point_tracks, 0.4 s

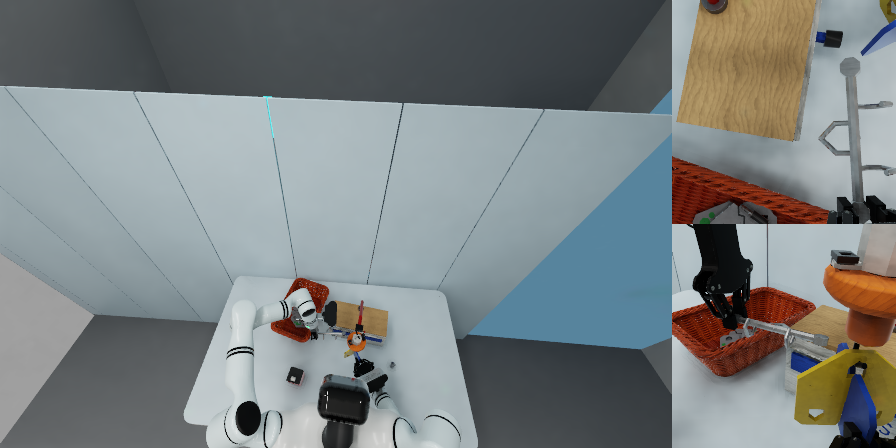R 93 569 1102, -34 -22 91, 92 -28 28, 5. L -88 479 1158, 5 63 77, -1 78 -63, 19. Camera 1340, 2 -68 -73
0: (371.5, 381.7, 0.993)
1: (355.5, 361.1, 1.099)
2: (360.8, 358.6, 1.106)
10: (312.8, 323.7, 1.065)
11: (315.8, 337.5, 1.146)
12: (316.3, 328.4, 1.170)

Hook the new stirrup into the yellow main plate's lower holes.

0: (371.5, 381.7, 0.992)
1: (356.0, 360.8, 1.099)
2: (360.3, 358.8, 1.105)
10: (319.7, 315.8, 1.084)
11: (322.2, 327.1, 1.172)
12: (321.1, 322.8, 1.184)
